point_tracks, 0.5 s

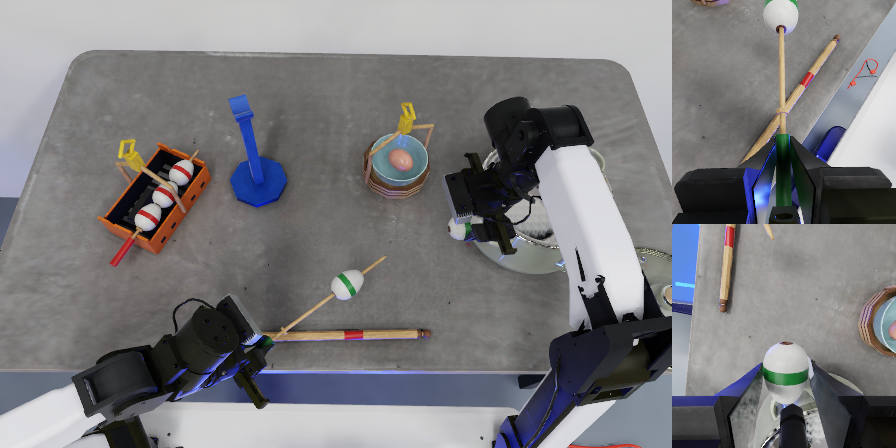R 208 2 747, -21 46 86, -17 -89 43, 41. L -109 183 712, 48 3 88, 60 72 -35, 13. Camera 852, 2 -45 -89
0: (505.6, 185.2, 0.644)
1: (471.8, 242.4, 0.734)
2: (460.7, 208.7, 0.760)
10: (207.2, 362.7, 0.607)
11: (270.1, 353.2, 0.706)
12: (258.5, 335.8, 0.718)

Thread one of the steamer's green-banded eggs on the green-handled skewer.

0: (459.1, 188.3, 0.671)
1: (434.8, 233.4, 0.770)
2: (427.6, 224.0, 0.777)
10: (207.2, 362.5, 0.607)
11: (267.8, 349.6, 0.709)
12: (260.6, 339.0, 0.716)
